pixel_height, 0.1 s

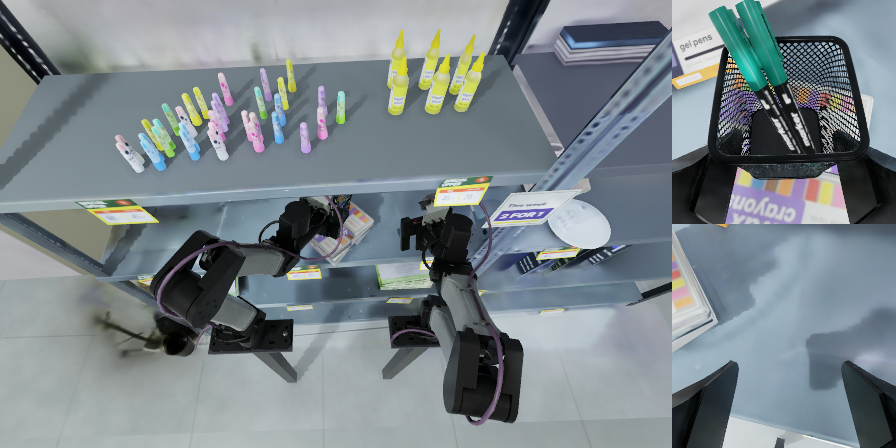R 217 790 474, -27 38 88, 96 0 29, 86. L -18 767 513, 52 25 82, 85 0 -53, 74. Camera 880, 0 85 52, 100 1 0

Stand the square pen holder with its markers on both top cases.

R415227090500500500501 L330214103499499501485
